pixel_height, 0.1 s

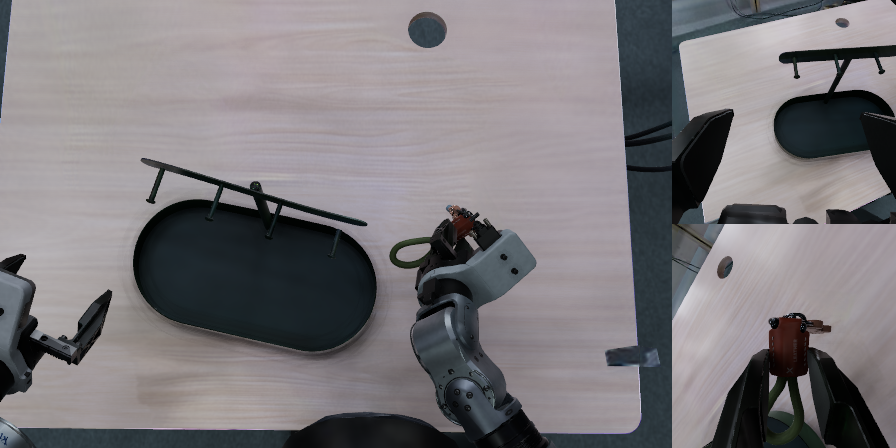R 130 949 192, 16 66 73, 58 54 -61, 23. L -246 777 115, 33 57 75, 92 -3 -39, 82. Camera 1065, 0 98 21, 100 0 0

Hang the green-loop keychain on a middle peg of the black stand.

R442243121515483491495 L061283288
